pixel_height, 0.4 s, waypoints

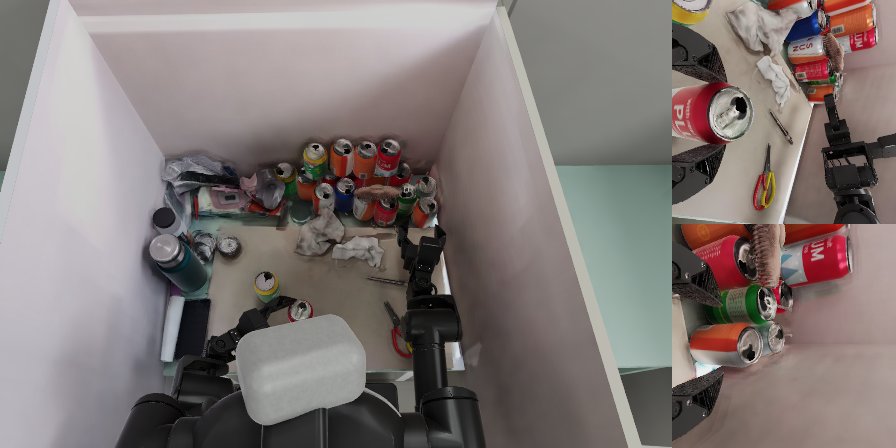R 259 1191 525, 17 38 91, 98 0 -19, 72. L -70 1175 267, 74 47 48, 55 0 -84, 63. Camera 1292, 1 92 40, 100 -1 0

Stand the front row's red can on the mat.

R422223101500500500499 L303315087500500500493
